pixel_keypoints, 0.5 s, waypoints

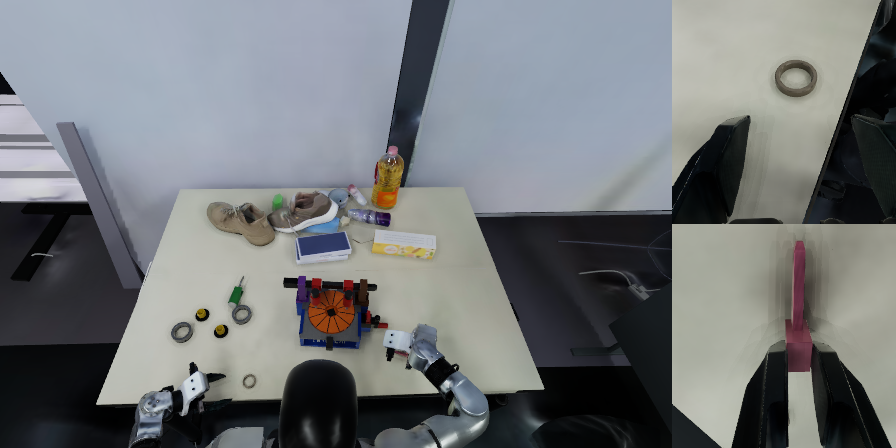R 217 372 971, 1 59 81, 30 -77 56, 11. L -284 422 880, 76 4 65, 45 69 -56, 59. Camera 987, 3 -66 -75

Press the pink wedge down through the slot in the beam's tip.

R585677501575714491578679511 L341767500394766503387726498
